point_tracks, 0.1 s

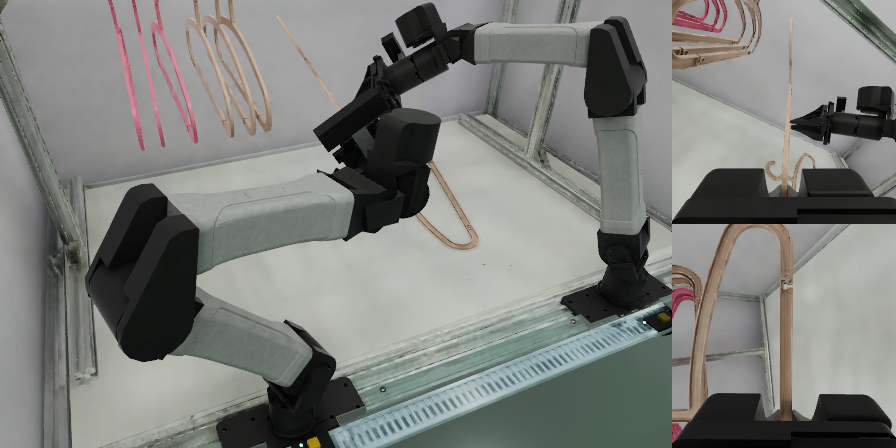R 28 -203 970, -85 37 37, 53 63 58, 11. L 54 -98 793, -28 -50 82, 81 -58 -8, 4. Camera 629, 0 -82 -58
0: (408.3, 86.0, 0.926)
1: (346.4, 109.8, 0.961)
2: (354.9, 122.3, 0.979)
10: (401.0, 195.3, 0.694)
11: (377.8, 155.5, 0.792)
12: (364.9, 164.8, 0.794)

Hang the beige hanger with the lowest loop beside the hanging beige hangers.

0: (408.3, 85.5, 0.924)
1: (347.9, 111.7, 0.963)
2: (353.3, 119.7, 0.975)
10: (400.0, 188.7, 0.691)
11: (376.7, 149.8, 0.789)
12: (366.0, 157.4, 0.790)
